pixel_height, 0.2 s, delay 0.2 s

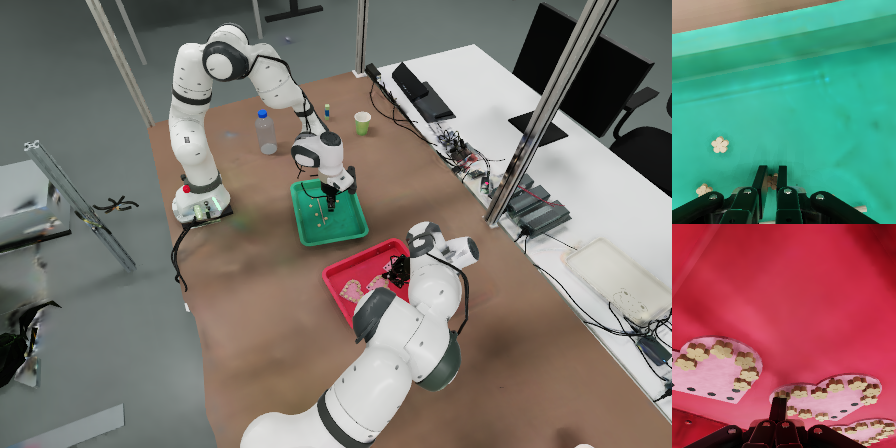R 174 1173 672, -62 76 18, -27 1 -96, 0. L -21 1181 989, 0 100 0, 5 0 -100, 11. Camera 1196, 0 79 61, 100 0 0

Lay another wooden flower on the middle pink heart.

R386278019499499500501 L330207019500499500489
